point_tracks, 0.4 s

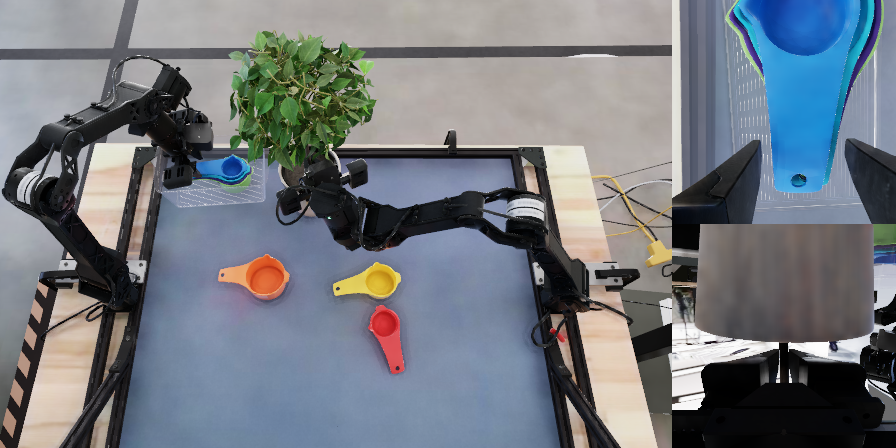R -54 -128 1001, -40 -76 51, -91 38 -15, 9. L -311 -132 1100, 25 39 89, 6 91 -42, 43. Camera 1027, 1 -42 -91
0: (332.7, 204.8, 0.939)
1: (315.9, 158.8, 1.003)
2: (302.8, 163.9, 0.999)
10: (167.6, 136.0, 0.994)
11: (196.7, 177.5, 1.087)
12: (198.2, 153.5, 1.114)

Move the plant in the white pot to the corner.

0: (331.8, 201.4, 0.920)
1: (312.7, 155.0, 0.982)
2: (303.5, 158.5, 0.979)
10: (165.6, 132.4, 0.982)
11: (195.1, 174.7, 1.075)
12: (196.8, 150.2, 1.101)
